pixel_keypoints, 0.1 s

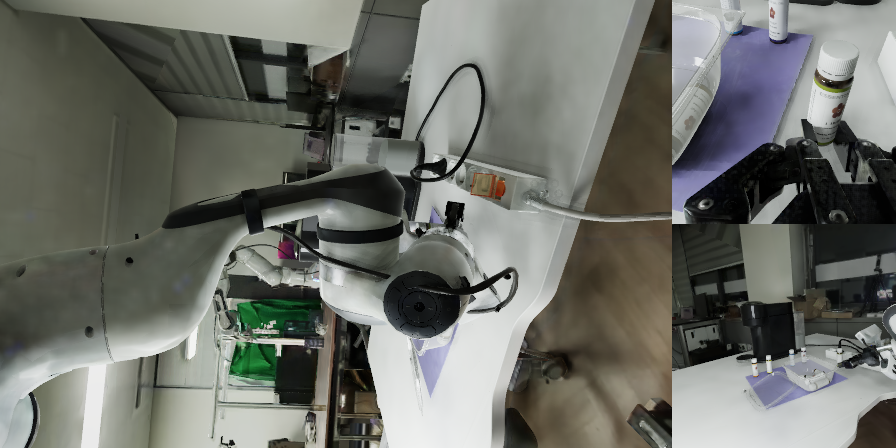R 211 16 665, 38 -18 91, 9 -97 -23, 21. Camera 310, -99 -7 -10

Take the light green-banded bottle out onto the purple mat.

R608539496614523493616506501
